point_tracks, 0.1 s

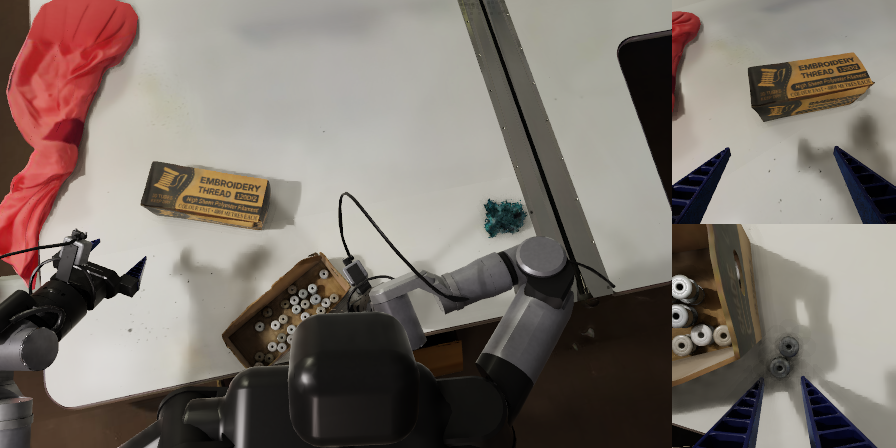R 69 178 1185, -18 0 98, 84 -51 16, 37. L -437 55 1025, 27 -55 79, 94 33 -9, 103. Camera 1221, 1 -29 -96
0: (379.4, 308.2, 1.067)
1: (355.4, 306.6, 1.180)
2: (375.8, 293.4, 1.189)
10: (80.2, 289.3, 0.930)
11: (147.6, 261.3, 1.019)
12: (92.8, 240.6, 1.030)

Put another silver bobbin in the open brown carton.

0: (379.3, 308.5, 1.069)
1: (355.4, 307.2, 1.182)
2: (375.9, 293.9, 1.191)
